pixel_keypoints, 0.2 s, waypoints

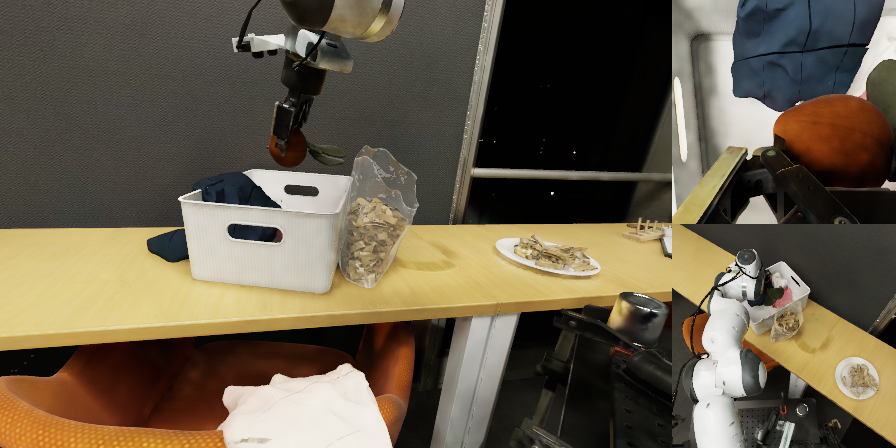R -99 -154 644, -31 77 55, 20 -51 83, 64. Camera 292, 6 -95 -31

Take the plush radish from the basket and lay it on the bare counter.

R466298506448394533455383481
